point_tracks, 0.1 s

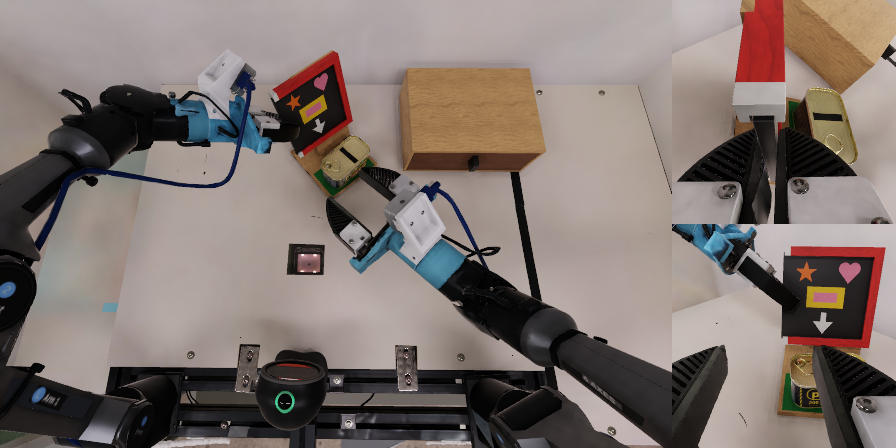R 22 -53 477, -69 -61 39, 71 -68 18, 59. L -81 -173 545, 76 -15 63, 58 60 -55, 8. Camera 585, -1 -28 -96
0: (410.5, 238.8, 0.430)
1: (332.4, 207.4, 0.470)
2: (367.8, 173.9, 0.484)
10: (224.2, 123.8, 0.470)
11: (294.6, 130.7, 0.538)
12: (286.9, 124.2, 0.553)

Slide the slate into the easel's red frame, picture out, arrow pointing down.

0: (410.4, 238.8, 0.430)
1: (332.2, 207.6, 0.470)
2: (367.8, 173.8, 0.484)
10: (226.1, 121.8, 0.469)
11: (295.8, 128.5, 0.538)
12: (289.0, 122.7, 0.552)
